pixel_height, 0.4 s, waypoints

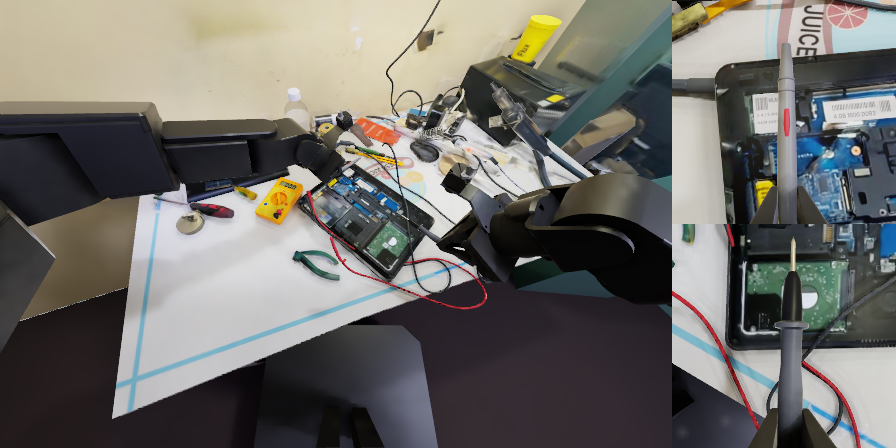R 175 313 145, -32 90 29, 68 1 73, 10. L -1 396 386, 45 81 37, 64 0 -77, 9. Base. Camera 470, -1 86 50, 100 1 0

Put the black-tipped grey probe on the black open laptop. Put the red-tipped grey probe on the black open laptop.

R446243156500500500490 L338174058501499499491 B500500500
